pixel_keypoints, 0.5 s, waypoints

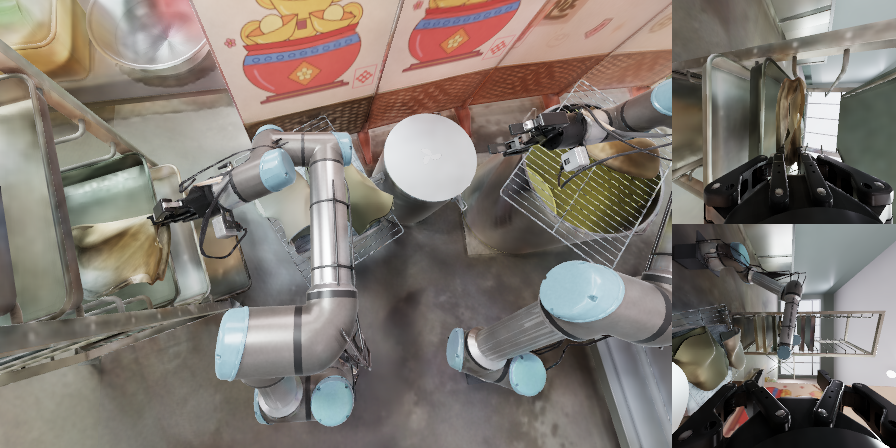R 360 -185 661, -99 14 -2, -1 -21 -98, 85. L -387 -7 650, -92 33 23, -26 -5 -97, 20. Camera 1302, 6 -22 -97

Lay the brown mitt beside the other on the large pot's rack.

R714365500651390495674358505 L368454454318484471325484442
